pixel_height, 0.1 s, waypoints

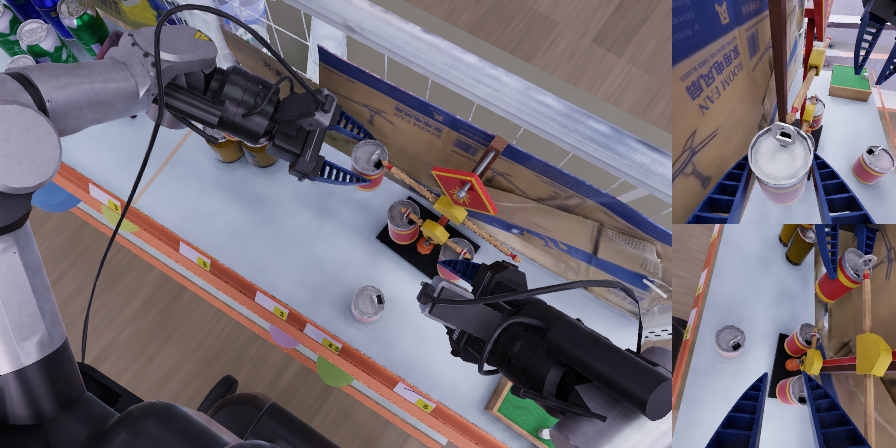R 141 642 117, -39 75 54, 42 -38 82, 35. L 44 649 292, 89 37 -27, -29 0 -96, 52. Camera 843, 0 96 29, 100 0 0

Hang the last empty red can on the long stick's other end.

R428289163492497512500 L366162193500500500490
